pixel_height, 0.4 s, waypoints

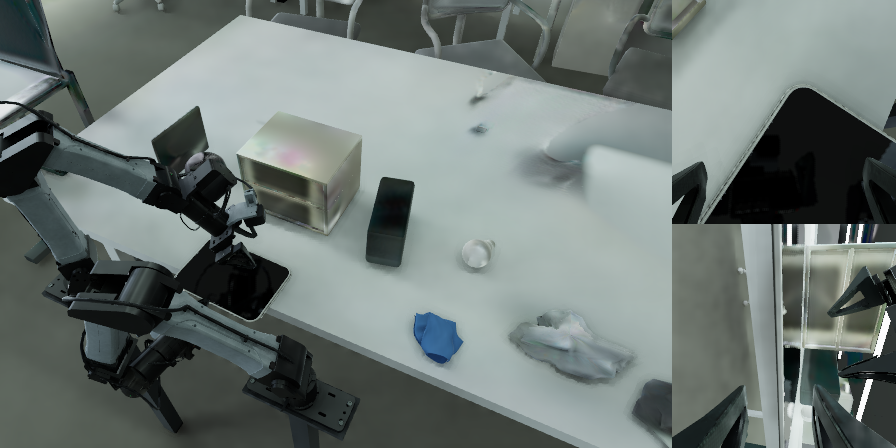R -283 897 570, 45 19 87, 9 -98 17, 42. L -189 838 697, 61 79 -4, 10 -12 -99, 98. Camera 906, 0 74 68, 100 0 0

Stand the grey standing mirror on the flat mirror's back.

R208304003500500500499 L230226093502483497460
